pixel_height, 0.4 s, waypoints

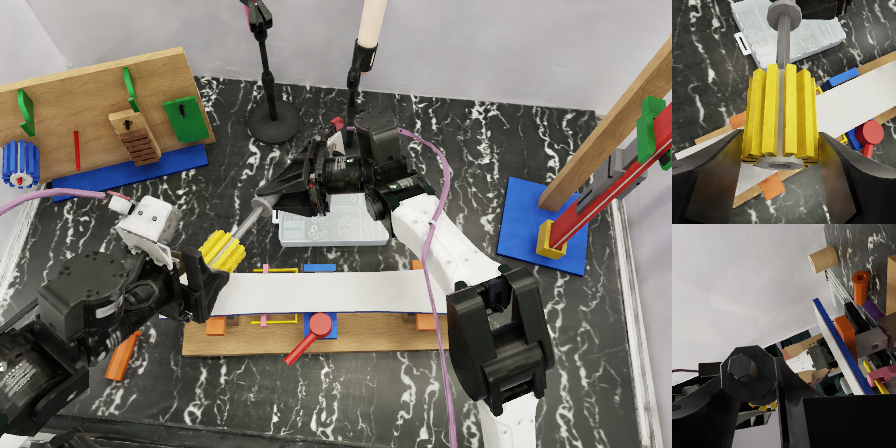R -93 690 362, -98 19 4, 17 92 -34, 22. L -165 642 227, 48 46 75, 88 -22 -43, 54. Camera 893, 1 91 41, 100 -1 0

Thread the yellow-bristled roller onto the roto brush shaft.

R266198206500497501478 L211260248500499500459
